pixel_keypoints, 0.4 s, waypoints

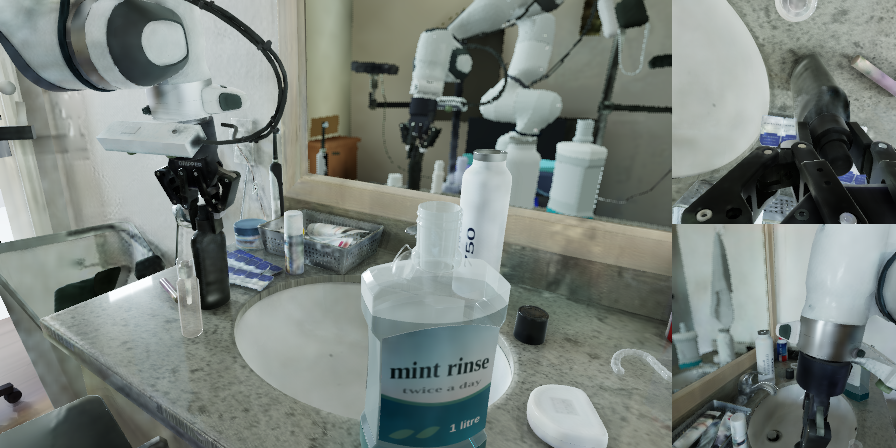R -202 -1 677, 4 89 46, -94 -12 32, 32. Camera 363, 0 -94 -33

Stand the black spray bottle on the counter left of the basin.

R357387500394502492350493506
